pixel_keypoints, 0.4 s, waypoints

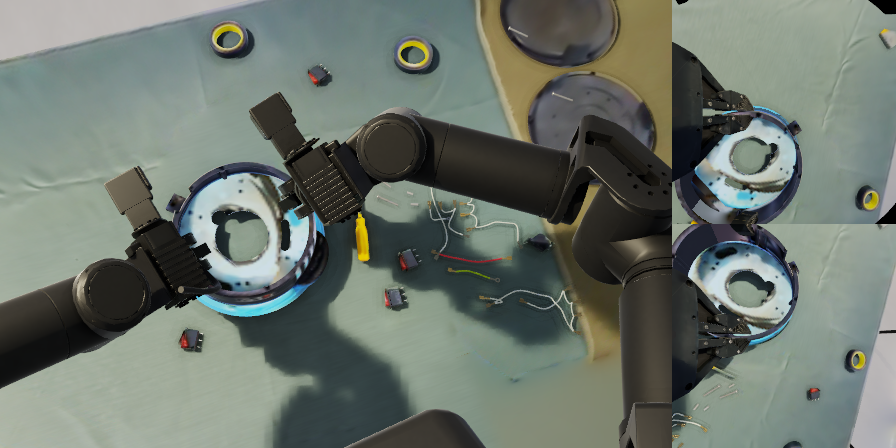R -52 -48 1046, -20 3 98, 82 -55 18, 7. L -223 60 1008, -15 6 99, 85 -50 16, 8. Camera 1044, 0 -31 -95

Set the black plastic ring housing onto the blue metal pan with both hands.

R479443500450468497481438502 L342561499364546502331575497
